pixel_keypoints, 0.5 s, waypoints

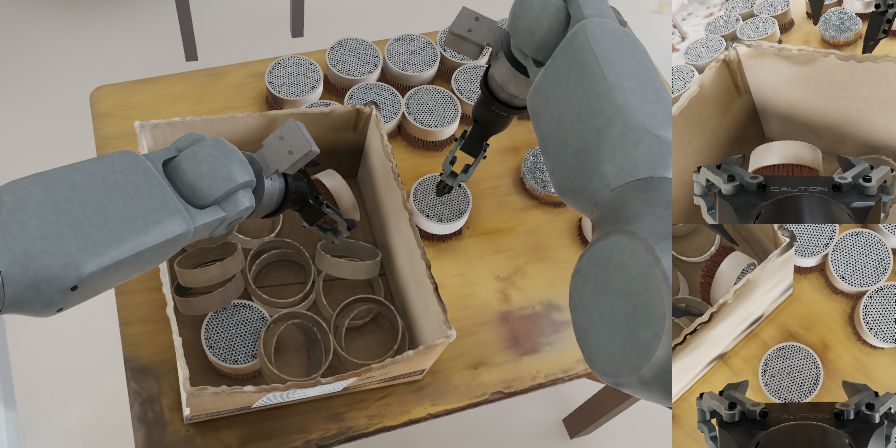R 159 -74 931, -20 43 88, 49 -73 47, 101. L 2 -42 945, 45 -1 89, 53 81 -26, 101. Camera 870, 6 -51 -86

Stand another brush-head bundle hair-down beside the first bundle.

R651344500598467500635374500 L461463544526519539479416539
